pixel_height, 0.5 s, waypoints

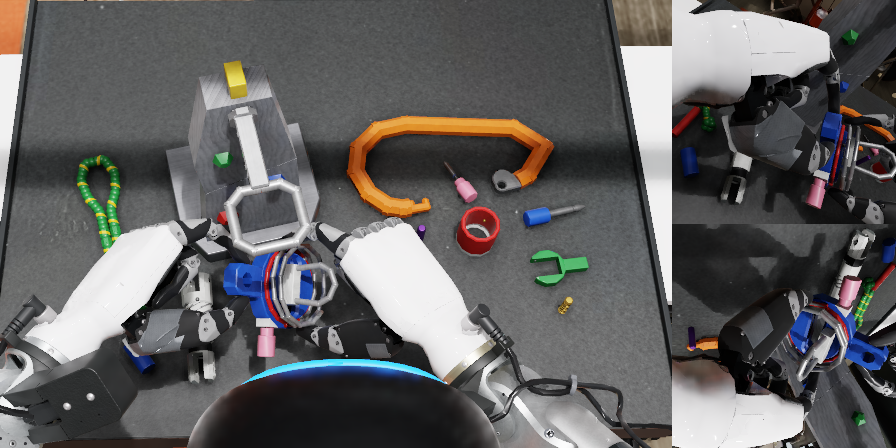R -9 762 295, -82 55 19, -18 -55 81, 71, tips 6 56 185, -4 144 181, -14 82 116, -32 84 115, -51 89 116. L -56 731 283, 91 40 14, 3 25 -97, 26, tips -3 -79 182, -12 -122 179, -21 -81 116, -38 -83 114, -56 -87 113. Camera 861, 3 91 42, 100 -3 0

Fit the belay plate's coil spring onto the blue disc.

R303285099498500500454i500500500m500500500 L241282131500500500474t500500500i500501500
